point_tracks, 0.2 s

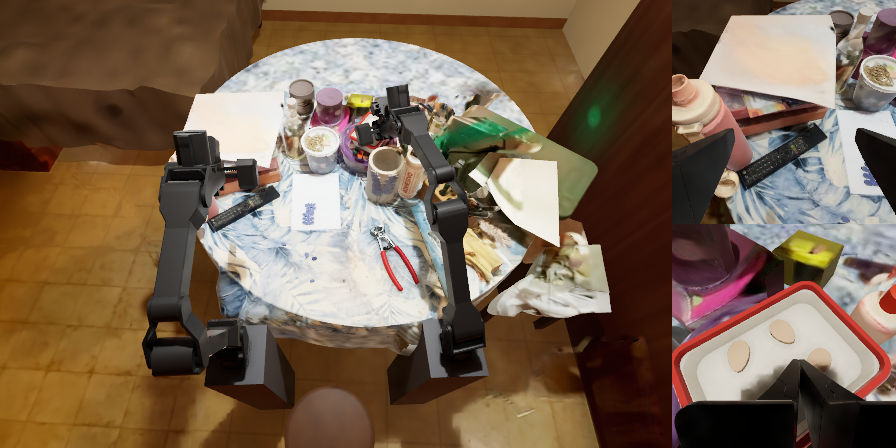R 130 -291 1132, -25 -20 95, 93 -31 18, 0. L -264 -127 842, -5 -35 94, 100 -5 4, 86. Camera 940, 0 -51 -86
0: (393.7, 127.7, 1.019)
1: (375.2, 130.5, 1.130)
2: (381.1, 128.8, 1.134)
10: (206.7, 181.4, 0.729)
11: (244.4, 167.8, 0.844)
12: (197.8, 169.8, 0.840)

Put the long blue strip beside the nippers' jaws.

0: (393.2, 127.9, 1.020)
1: (374.8, 130.9, 1.132)
2: (380.6, 129.3, 1.136)
10: (206.8, 181.4, 0.729)
11: (244.5, 167.8, 0.844)
12: (197.9, 169.7, 0.840)
